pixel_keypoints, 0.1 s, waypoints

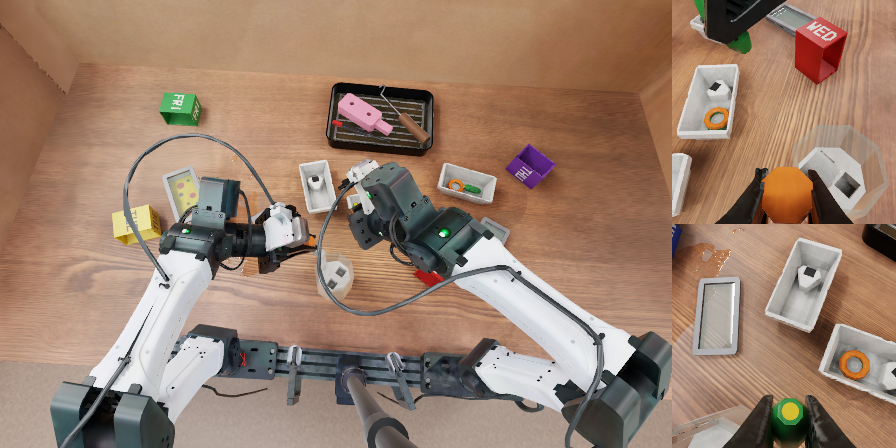R 40 -23 700, -40 -19 90, 84 -48 27, 16. L -51 36 710, 85 6 53, 15 92 -36, 20. Camera 858, 1 -37 -93

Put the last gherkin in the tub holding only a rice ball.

R545481533509474534523465531 L411531521473543524471527514
